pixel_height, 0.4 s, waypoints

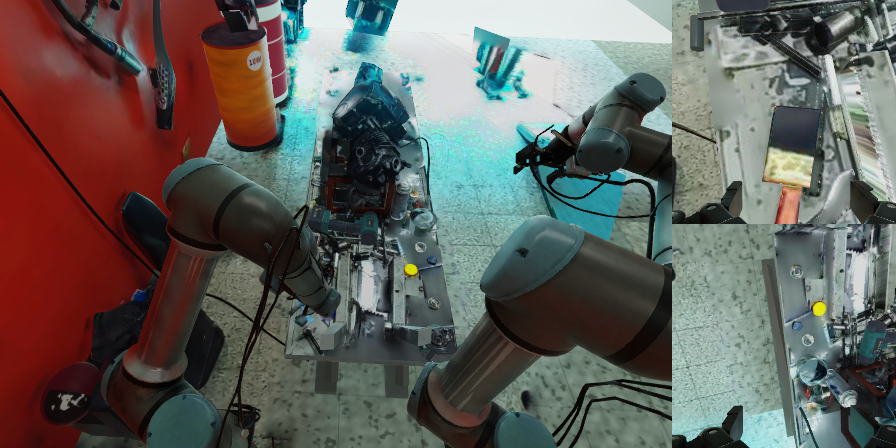R 523 606 686, -12 94 31, -97 -18 16, 88. L -51 1055 654, 9 97 21, 97 -4 -24, 87. Camera 1123, 2 76 64, 100 -2 0

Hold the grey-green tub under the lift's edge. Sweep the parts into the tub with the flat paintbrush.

R489185350485505508500 L314275068500500500500
